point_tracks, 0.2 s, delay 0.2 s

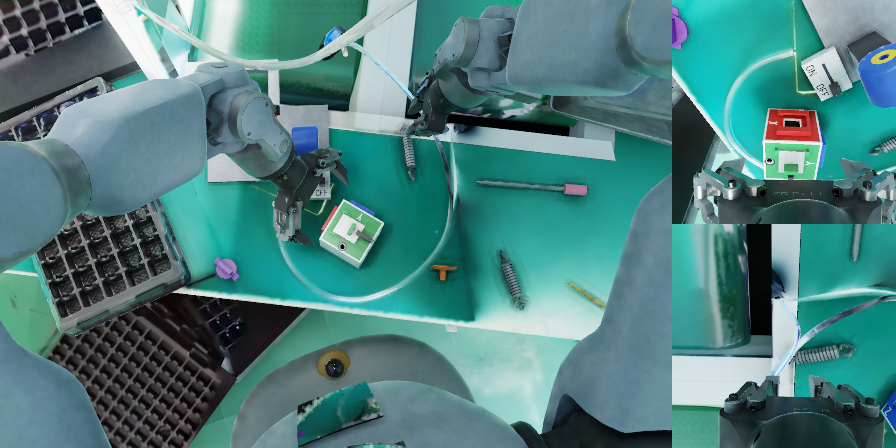R 118 -160 1112, -27 15 95, -12 98 -19, 31. L -7 -13 1048, 42 41 81, 49 -85 18, 103. Camera 1129, 0 -18 -98
0: (442.2, 97.8, 0.998)
1: (412.5, 106.8, 1.117)
2: (409.2, 137.7, 1.107)
10: (292.7, 177.5, 0.951)
11: (351.3, 180.4, 1.059)
12: (310.5, 250.9, 1.037)

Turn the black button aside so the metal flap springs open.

0: (442.0, 97.8, 0.998)
1: (412.3, 106.8, 1.117)
2: (409.0, 137.6, 1.107)
10: (293.4, 174.4, 0.952)
11: (353.0, 178.1, 1.058)
12: (310.2, 247.9, 1.038)
